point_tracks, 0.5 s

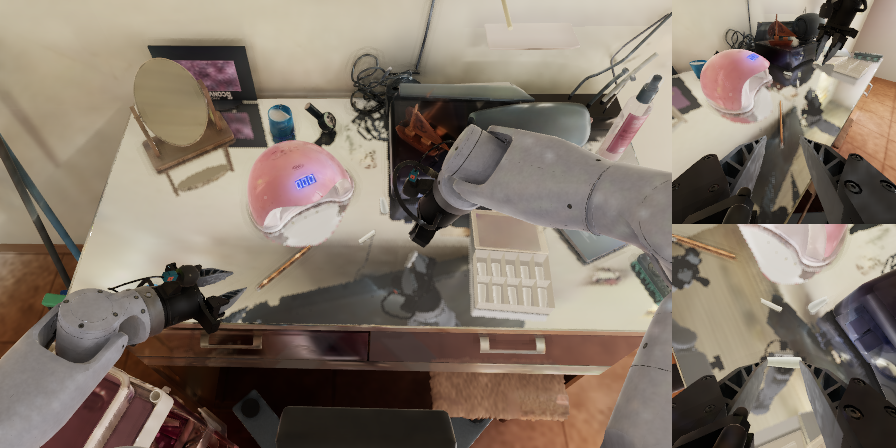R 153 11 932, -22 38 90, 48 -76 44, 36. L -178 107 875, 65 -19 73, 66 62 -43, 39. Camera 860, -4 -53 -84
0: (444.8, 202.8, 0.824)
1: (411.7, 241.7, 0.919)
2: (424.1, 218.6, 0.944)
10: (172.8, 305.9, 0.787)
11: (243.9, 296.5, 0.862)
12: (224.6, 273.7, 0.887)

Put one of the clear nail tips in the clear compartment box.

0: (486.3, 208.6, 0.804)
1: (453.7, 250.9, 0.897)
2: (458.2, 229.7, 0.919)
10: (172.9, 305.9, 0.787)
11: (244.0, 296.6, 0.862)
12: (224.6, 273.6, 0.888)
